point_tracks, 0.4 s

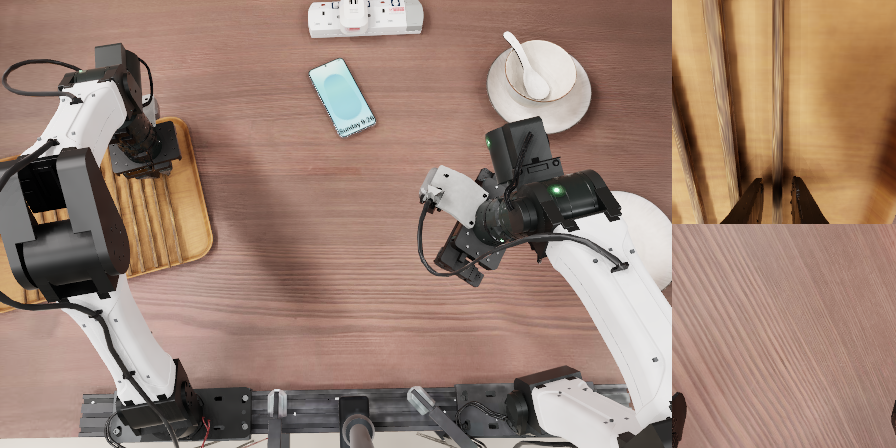R 169 12 789, -28 13 95, 49 -83 26, 96. L -291 -89 945, 2 32 95, 96 -27 7, 15. Camera 889, -1 -30 -95
0: (506.1, 220.8, 0.675)
1: (438.8, 268.1, 0.774)
2: (475.1, 199.0, 0.804)
10: (136.6, 136.6, 0.832)
11: (172.0, 167.8, 0.947)
12: (151.4, 173.2, 0.944)

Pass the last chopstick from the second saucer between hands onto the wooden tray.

0: (506.2, 221.0, 0.675)
1: (438.7, 268.6, 0.774)
2: (475.4, 198.8, 0.805)
10: (118.2, 107.9, 0.764)
11: (167.6, 138.8, 0.882)
12: (126.5, 149.7, 0.877)
